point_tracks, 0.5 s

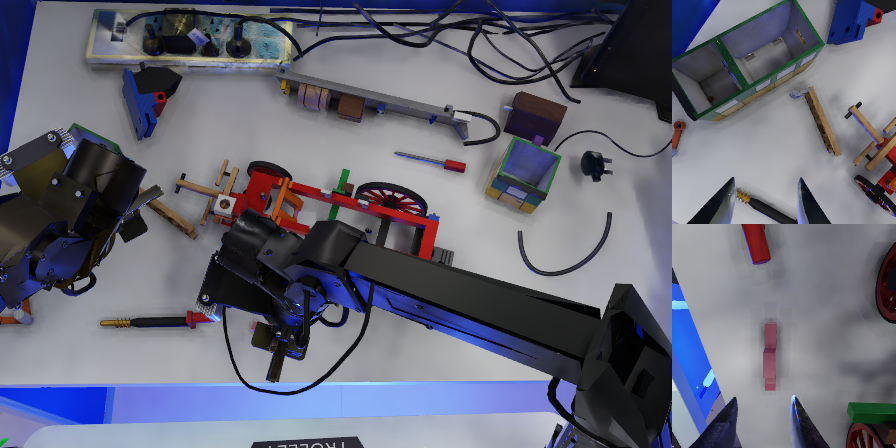R -65 114 788, -24 33 91, 24 -89 39, 33. L -268 2 726, -24 -10 96, 86 -48 17, 38. Camera 856, 6 -38 -92
0: (301.6, 296.1, 0.678)
1: (275.9, 340.8, 0.777)
2: (287.9, 298.6, 0.798)
10: (79.3, 238.4, 0.610)
11: (117.7, 213.0, 0.730)
12: (69.4, 238.5, 0.721)

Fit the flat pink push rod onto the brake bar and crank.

0: (297.6, 300.3, 0.697)
1: (273.5, 343.5, 0.797)
2: (285.3, 302.2, 0.817)
10: (79.2, 238.4, 0.610)
11: (117.7, 212.9, 0.730)
12: (69.1, 238.5, 0.721)
